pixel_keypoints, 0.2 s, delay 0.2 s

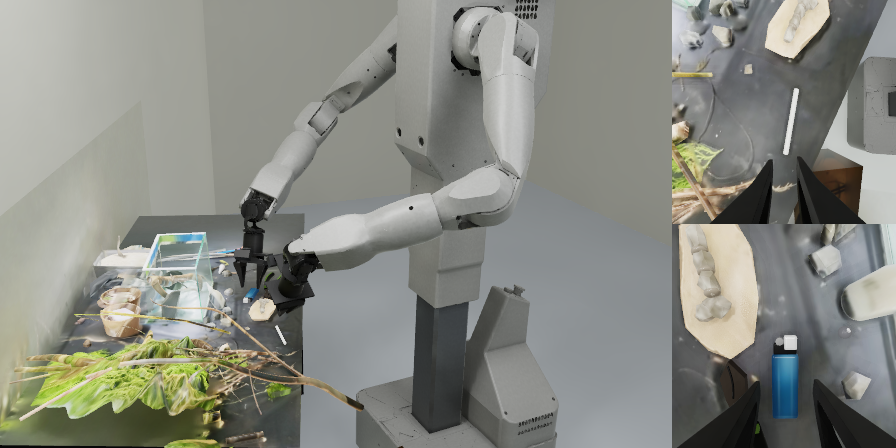R -242 170 2002, -7 100 2, -98 -7 18, 42. L -129 211 1730, -23 66 72, 89 -16 43, 19. Base. Camera 887, 0 -94 -34

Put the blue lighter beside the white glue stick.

R417530502425595502402591502 L457585500456626501439632499 B500500500
